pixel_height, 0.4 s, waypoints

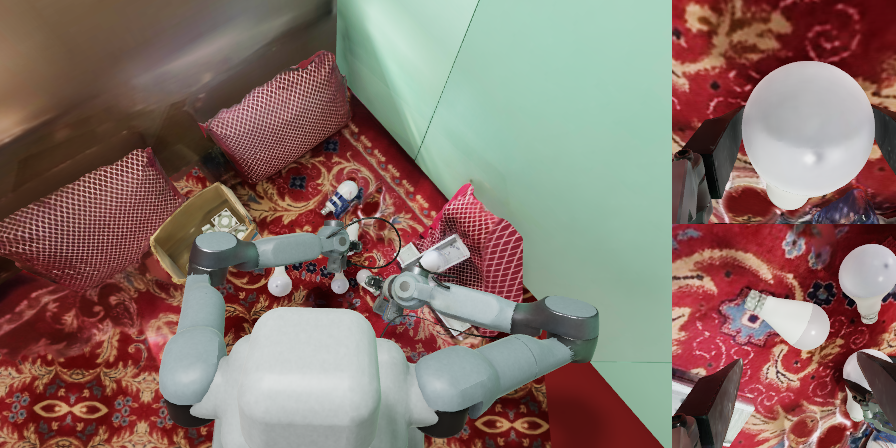R 149 1378 219, -19 96 20, -92 -24 31, 71. L 61 1493 374, 19 96 19, -98 17 12, 69. Camera 1524, 1 96 29, 100 -1 0

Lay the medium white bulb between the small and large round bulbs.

R378286145500500500501 L349242093500499500489
